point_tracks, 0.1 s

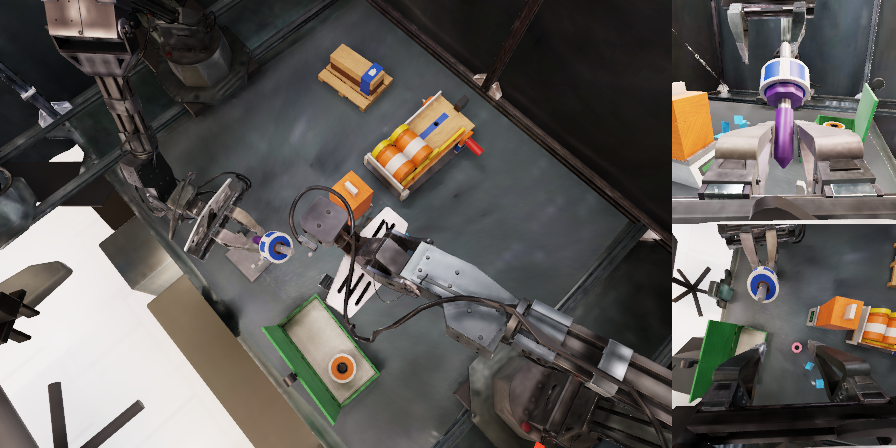R 7 52 624, -39 2 92, 56 -79 25, 62. L -128 31 700, 87 42 -24, -47 84 -25, 14. Camera 793, -1 -29 -96
0: (377.9, 262.8, 0.513)
1: (325.4, 279.2, 0.613)
2: (354.6, 236.3, 0.634)
10: (207.5, 213.6, 0.729)
11: (257.3, 250.6, 0.696)
12: (267.6, 233.7, 0.704)

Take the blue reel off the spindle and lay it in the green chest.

0: (362.5, 273.5, 0.494)
1: (295.0, 280.3, 0.580)
2: (324.6, 233.1, 0.601)
10: (207.6, 213.5, 0.729)
11: (259.5, 247.0, 0.697)
12: (265.5, 237.2, 0.702)
